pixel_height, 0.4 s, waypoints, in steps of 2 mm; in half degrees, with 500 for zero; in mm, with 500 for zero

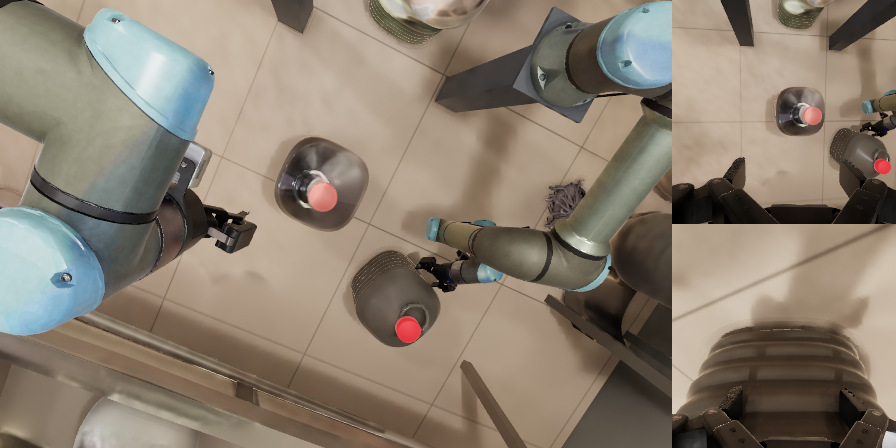R 386 1403 -521, -43 82 -37, 65 0 -76, 87. L -140 543 -96, 10 99 -5, 90 -12 -42, 87. Camera 1531, 4 97 -22, 100 -5 0

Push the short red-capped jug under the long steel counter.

R422280069499500501501 L211204494500500500501
